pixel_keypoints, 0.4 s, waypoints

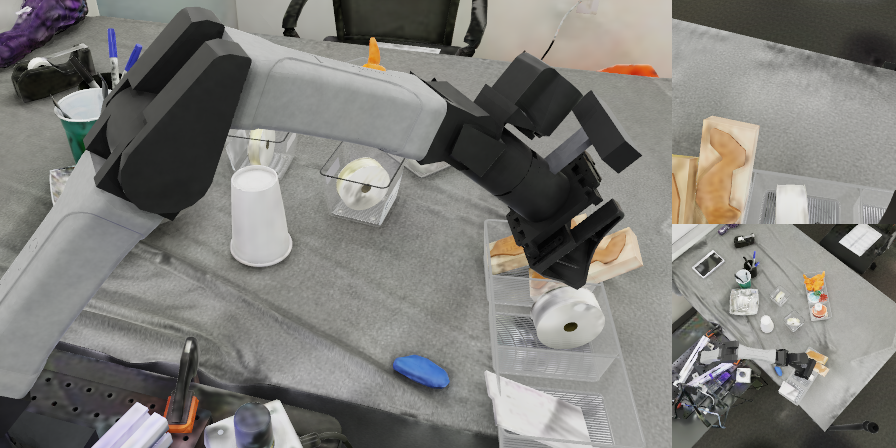R 252 42 719, 77 47 42, 3 64 -77, 55. Camera 597, 0 -78 -62

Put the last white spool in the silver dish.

R664493495728538493747606498
